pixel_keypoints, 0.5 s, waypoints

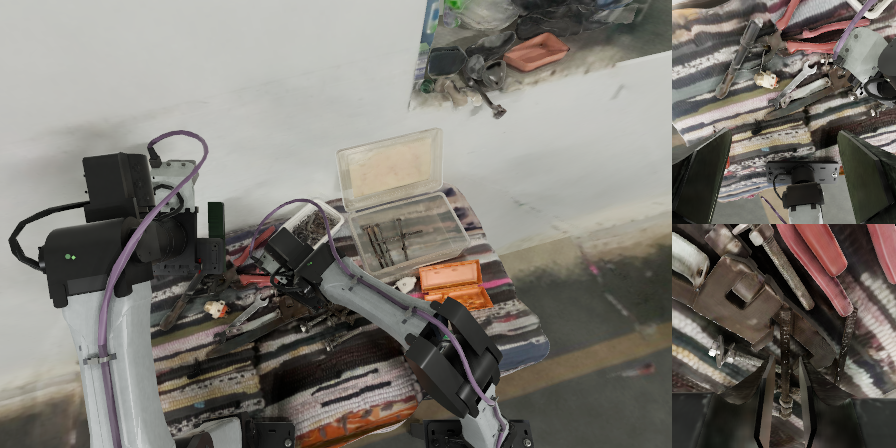R -47 163 849, -23 30 93, 48 -79 38, 20. L -227 51 611, 1 -5 100, 100 2 -1, 87. Camera 875, -1 -44 -90

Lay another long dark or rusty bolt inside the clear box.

R491603516476630511486603515 L322566500
